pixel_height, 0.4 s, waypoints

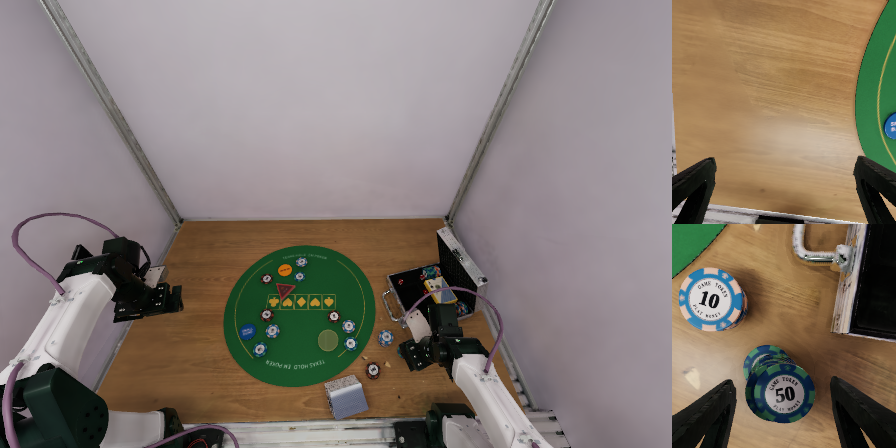R 225 776 269, -17 92 36, 90 0 43, 59. L -444 659 317, -3 99 16, 98 0 20, 88. Camera 817, 1 72 69, 100 -1 0

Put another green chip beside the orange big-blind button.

R413347042500501500490 L161310160501500500500
